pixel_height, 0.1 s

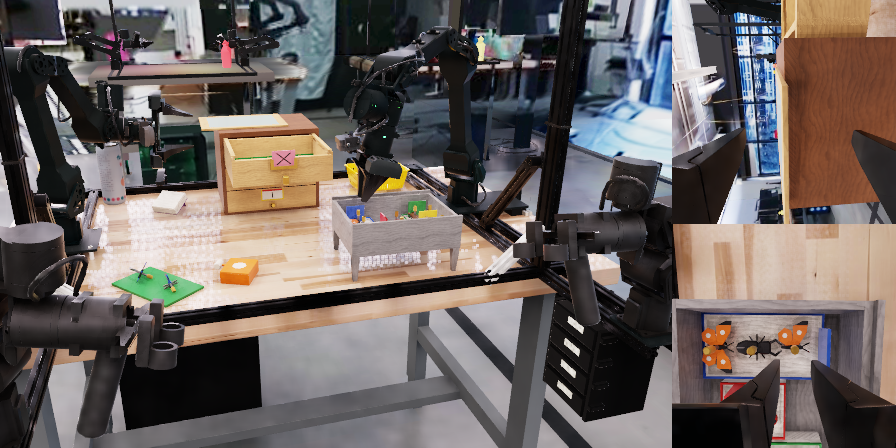R 55 363 1112, -25 97 -6, -23 0 97, 18. L -356 301 1413, 96 7 25, -8 100 0, 72. Camera 503, 0 36 93, 100 0 0

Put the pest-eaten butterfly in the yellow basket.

R360196137500500498499 L186132198500503509508
